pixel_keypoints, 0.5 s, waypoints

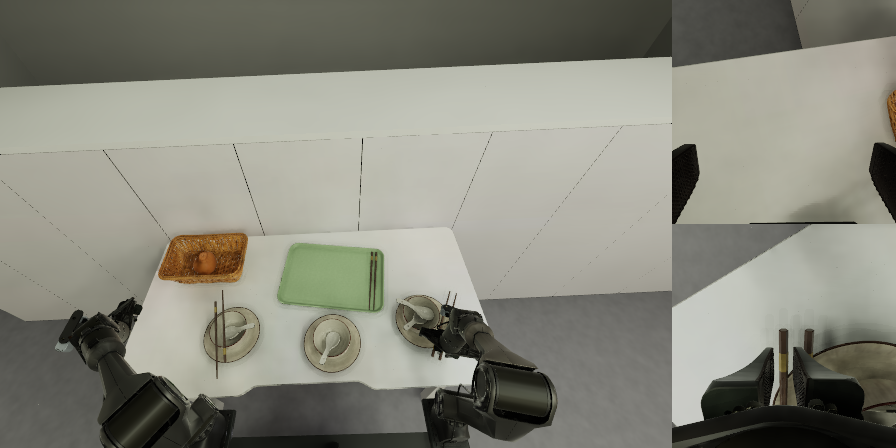R 316 375 879, 3 66 76, -90 -32 31, 14. L -565 291 794, -36 32 87, 20 -89 41, 99. Camera 987, -3 -65 -76

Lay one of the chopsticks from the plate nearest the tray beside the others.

R615672525608698523600692520 L276663500300629500278699500
